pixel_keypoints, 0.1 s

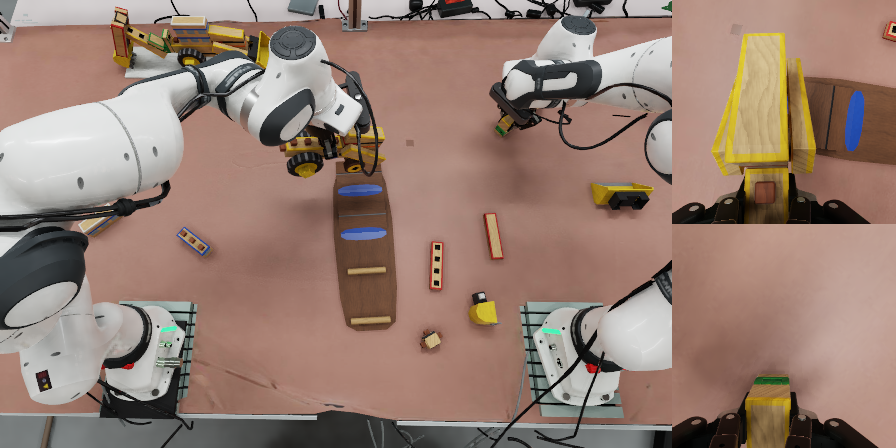R 489 -288 1149, -2 34 94, -58 -77 26, 32. L -11 -178 926, 16 26 95, 20 94 -29, 32. Camera 1057, -3 -31 -95

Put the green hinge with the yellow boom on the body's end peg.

R687300472671343481666336473 L493336514500379520496369509
